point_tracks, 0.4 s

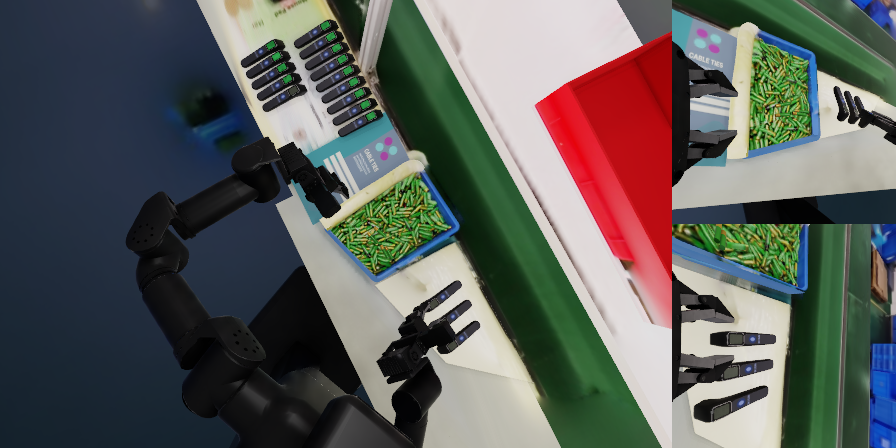R 263 256 1079, 54 -32 78, 56 83 -5, 44. L 3 -65 1056, 47 35 81, -77 62 18, 45. Camera 1215, 0 -5 -100
0: (413.4, 339.2, 0.986)
1: (423.4, 305.9, 1.081)
2: (436.4, 325.0, 1.078)
10: (314.5, 180.9, 0.959)
11: (327.8, 207.7, 1.062)
12: (346.2, 192.7, 1.050)

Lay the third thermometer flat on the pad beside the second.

done
